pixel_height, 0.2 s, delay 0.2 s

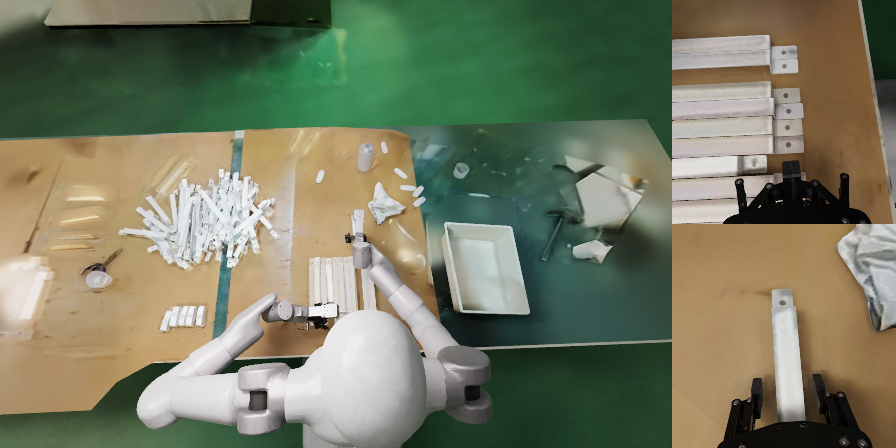R 82 1202 479, -2 79 62, 100 0 3, 47. L -31 1144 131, 61 79 4, 6 0 -100, 0. Camera 1231, 0 91 41, 100 0 0

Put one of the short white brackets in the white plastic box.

R355235028500500500495
